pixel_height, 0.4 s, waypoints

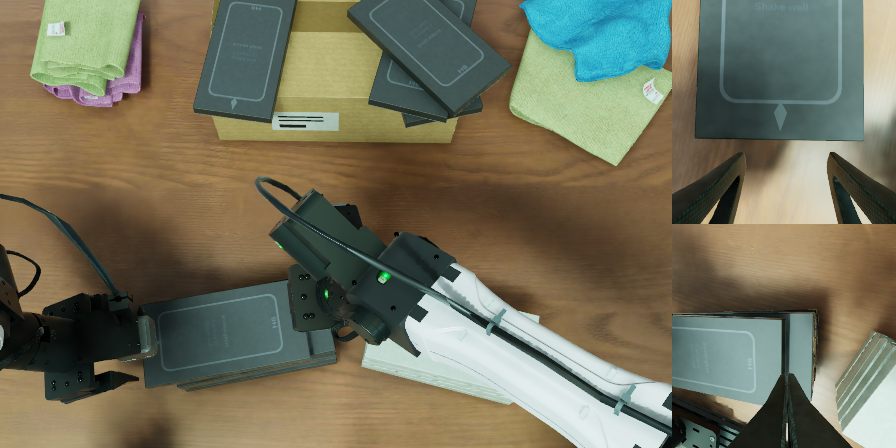R -21 766 198, -30 93 20, 95 26 18, 0. L -247 827 145, 46 88 6, 18 -2 -98, 59. Camera 904, 0 94 35, 100 0 0

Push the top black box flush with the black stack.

R318295138500500501500 L144348082500496499501
